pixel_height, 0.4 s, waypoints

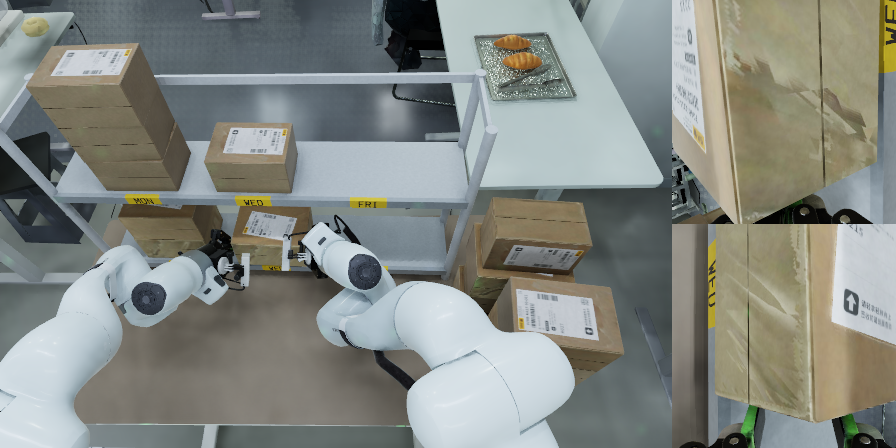R -119 989 610, -40 69 61, 6 -64 77, 45. L -333 984 619, 23 63 74, -4 77 -64, 0. Camera 1118, -5 82 56, 100 6 0

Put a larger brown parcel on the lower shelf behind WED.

R311240114501500499501 L239240116500501499501
